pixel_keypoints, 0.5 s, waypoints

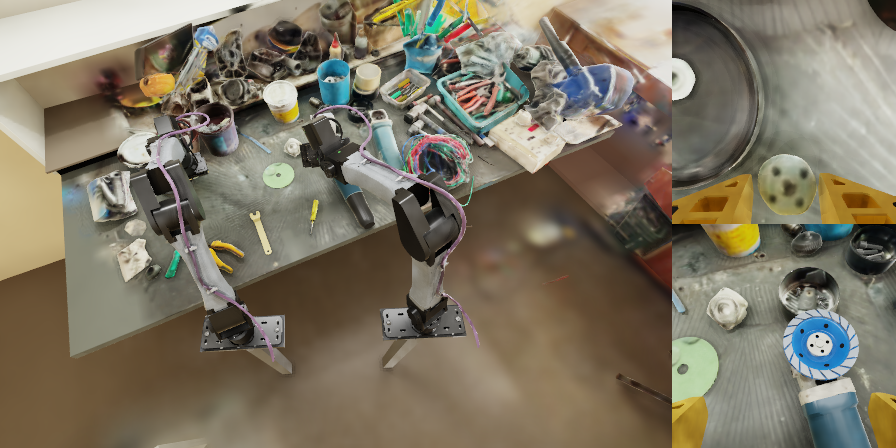R -32 -208 966, -12 -36 92, 98 -17 6, 78. L -438 -155 1084, -12 15 98, 92 -35 16, 29. Camera 925, -2 -48 -88

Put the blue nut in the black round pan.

R468388543451376534482370533 L327410482341422482335426485
